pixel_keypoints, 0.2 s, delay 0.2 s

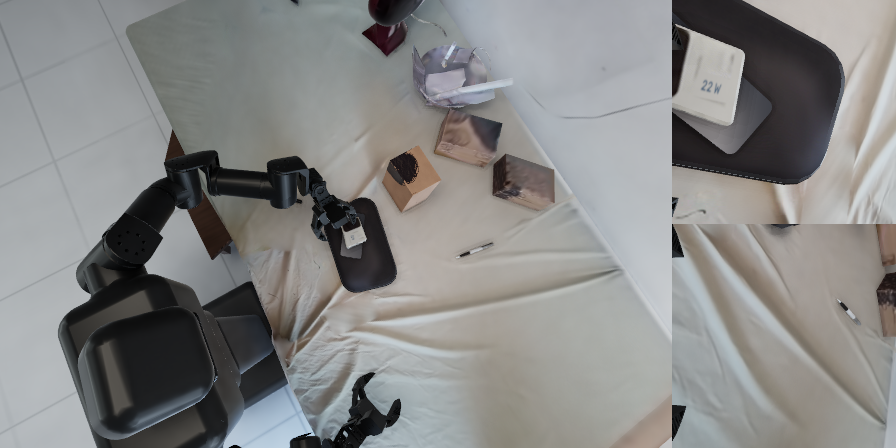R 153 473 1038, 59 -42 69, 70 69 -17, 94. L 14 31 1147, 32 63 71, -84 53 -9, 94. Camera 1263, 0 -23 -97

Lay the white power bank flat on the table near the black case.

L503475498497524500528501499
